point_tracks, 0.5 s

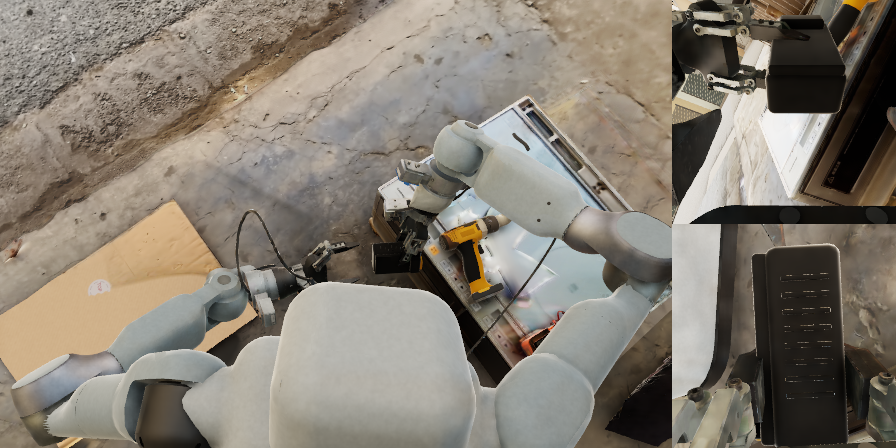R 134 73 1232, -32 72 61, -7 -66 75, 41. L 51 80 1219, 94 -24 23, 3 75 66, 101. Camera 1480, 1 -33 -94
0: (420.6, 217.3, 1.158)
1: (400.0, 267.9, 1.209)
2: (395.8, 247.9, 1.255)
10: (306.5, 275.7, 1.191)
11: (360.1, 280.6, 1.259)
12: (360.0, 240.4, 1.179)

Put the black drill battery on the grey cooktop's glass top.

0: (420.5, 217.1, 1.157)
1: (398.4, 260.8, 1.223)
2: (397.0, 254.2, 1.238)
10: (314.3, 273.8, 1.196)
11: (367.3, 274.7, 1.254)
12: (367.8, 243.9, 1.192)
